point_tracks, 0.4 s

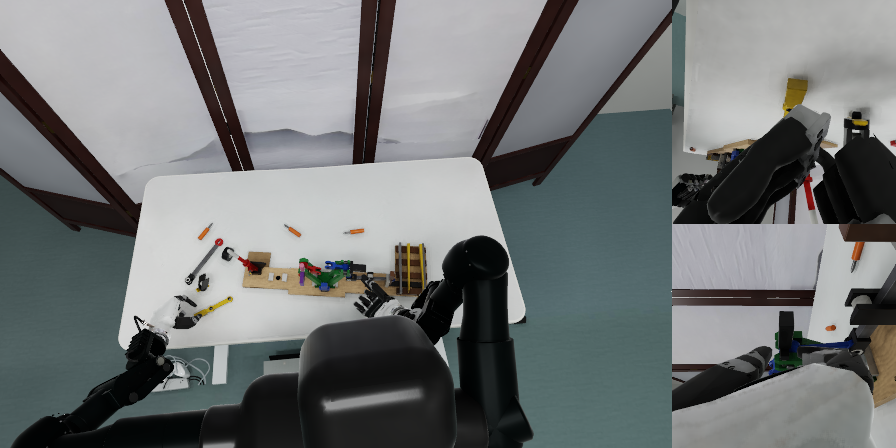R 73 145 1073, -45 -78 43, 2 48 88, 21, tips -18 141 185, -14 179 189, -25 143 149, -46 148 144, -68 151 138. L -385 242 1110, 67 -2 74, -55 -69 47, 28, tips 44 118 189, 45 185 194, 49 130 149, 69 135 140, 89 138 130. Camera 1143, 0 -47 -88
0: (385.6, 316.8, 1.020)
1: (363.4, 274.9, 1.055)
2: (362.8, 280.3, 1.090)
3: (-0.018, 0.141, 0.185)
4: (-0.014, 0.179, 0.189)
5: (-0.025, 0.143, 0.149)
6: (-0.046, 0.148, 0.144)
7: (-0.068, 0.151, 0.138)
10: (154.5, 319.4, 1.020)
11: (194.6, 304.0, 1.121)
12: (201.2, 317.5, 1.098)
13: (0.044, 0.118, 0.189)
14: (0.045, 0.185, 0.194)
15: (0.049, 0.130, 0.149)
16: (0.069, 0.135, 0.140)
17: (0.089, 0.138, 0.130)

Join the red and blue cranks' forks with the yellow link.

0: (385.6, 316.9, 1.021)
1: (363.5, 274.5, 1.052)
2: (362.7, 280.9, 1.094)
3: (-0.018, 0.142, 0.184)
10: (148.6, 317.9, 1.015)
11: (187.2, 301.4, 1.121)
12: (194.7, 317.5, 1.099)
